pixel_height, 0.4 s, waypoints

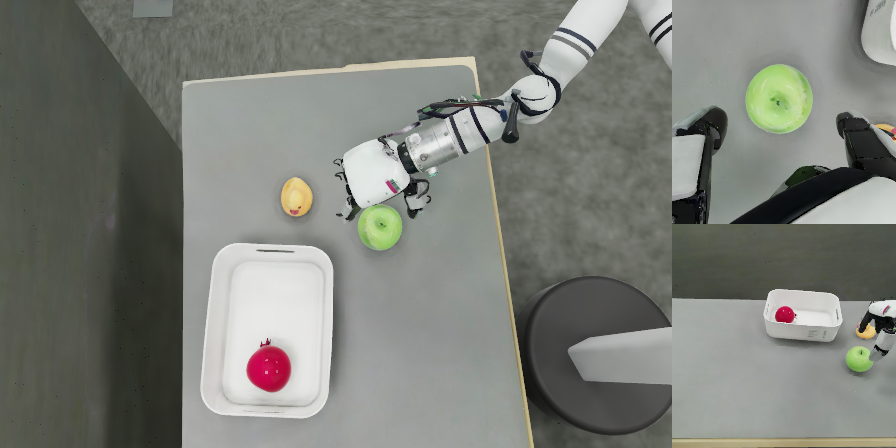R 72 851 260, 2 99 -15, -100 0 -9, 89, tips 27 11 155, 25 128 165, 3 66 88, -17 69 81, -37 69 77. Camera 961, 0 96 27, 100 0 0

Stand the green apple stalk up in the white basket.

R379224044501500500506t500500500i500500500
